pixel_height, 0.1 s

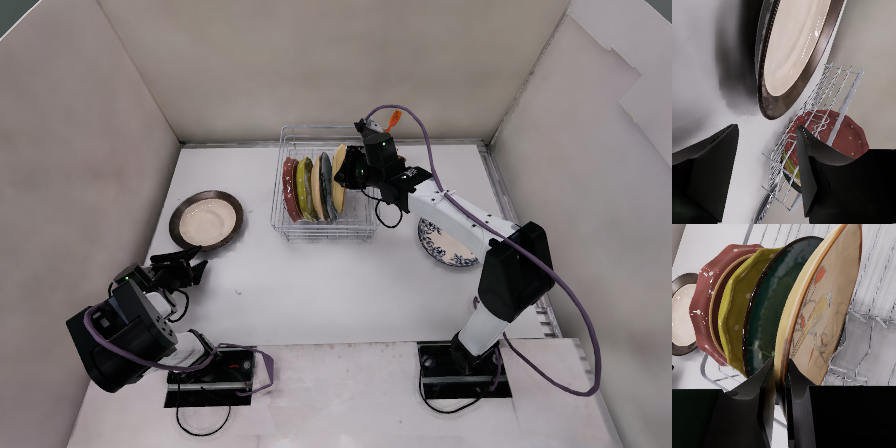R 12 630 527, -53 49 69, 84 42 34, 8. L -383 796 375, 3 49 87, -8 -87 49, 47. Camera 852, 0 86 52, 100 0 0

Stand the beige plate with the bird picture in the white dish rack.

R343180205501501495492
